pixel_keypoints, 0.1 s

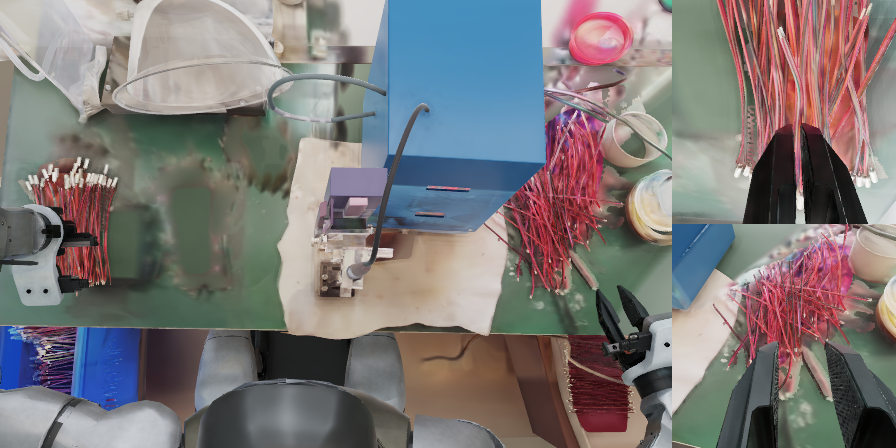R 353 93 756, -19 -81 56, 98 -17 9, 24. L -364 14 802, -4 1 100, -100 4 -4, 2. Camera 855, 6 -12 -99

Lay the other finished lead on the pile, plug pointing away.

R819741500757612500789603500 L190521504225523503238522503
